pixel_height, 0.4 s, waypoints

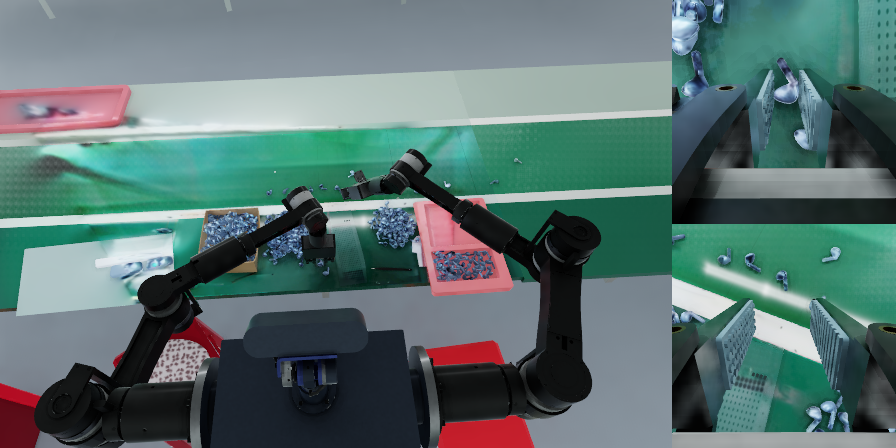R 39 1026 821, -27 77 58, 91 0 42, 37. L -66 1133 613, -3 97 22, 100 1 7, 17. Camera 1152, -1 83 56, 100 1 0

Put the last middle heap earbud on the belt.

R352190124500500500502 L320261031501502500496
